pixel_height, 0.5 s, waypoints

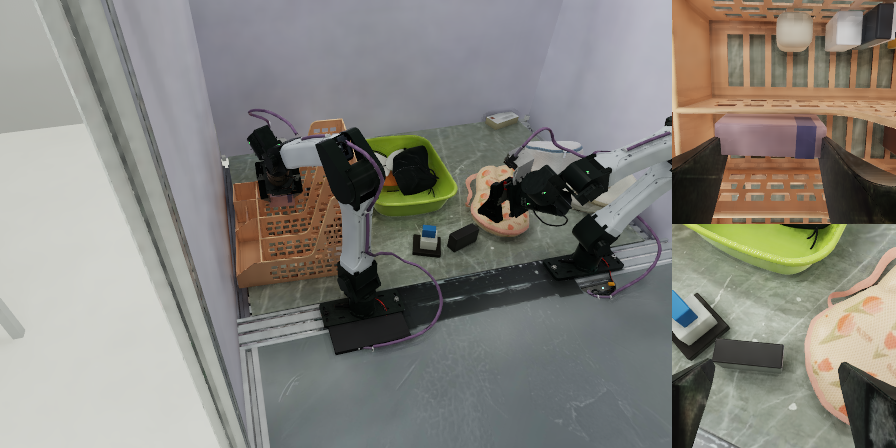R 398 763 918, -55 38 75, 80 -1 59, 89. L -159 821 1021, -10 76 64, 98 -3 19, 64. Camera 923, 0 67 74, 100 1 0

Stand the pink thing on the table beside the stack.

R494202160500500500501 L281187139500499498497
